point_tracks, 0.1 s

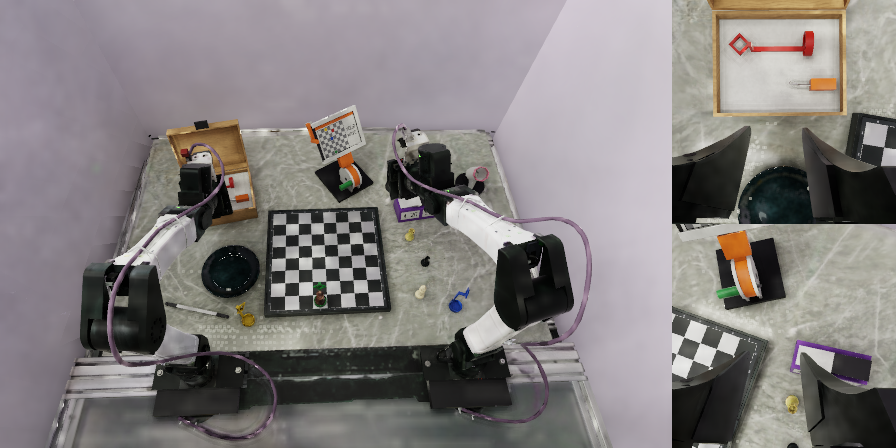R 161 -111 993, -33 -39 86, 93 -29 23, 52. L -318 -51 990, -17 -31 93, 98 -18 12, 52. Camera 953, 2 -52 -86
0: (422.2, 196.8, 0.890)
1: (385.6, 185.2, 0.985)
2: (410.2, 177.8, 1.001)
10: (206.8, 218.2, 0.878)
11: (227.5, 202.1, 0.995)
12: (199.2, 206.8, 0.986)

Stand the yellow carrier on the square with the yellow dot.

0: (422.2, 196.8, 0.890)
1: (385.6, 185.3, 0.985)
2: (410.2, 177.9, 1.001)
10: (207.5, 220.7, 0.880)
11: (227.1, 204.6, 0.997)
12: (198.8, 209.9, 0.987)
